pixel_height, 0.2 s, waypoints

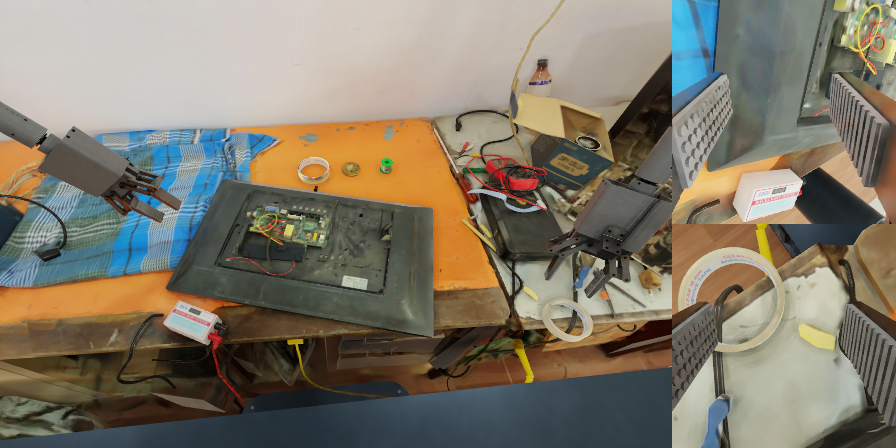R 448 551 280, -21 91 -37, -87 -1 49, 63. L -344 505 419, 59 81 0, 80 -59 5, 51. Base. Head -6 53. Camera 634, 1 80 60, 100 -1 0

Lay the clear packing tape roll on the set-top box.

R566287076501500500494 L166210128500500500502 B500500500 E500498
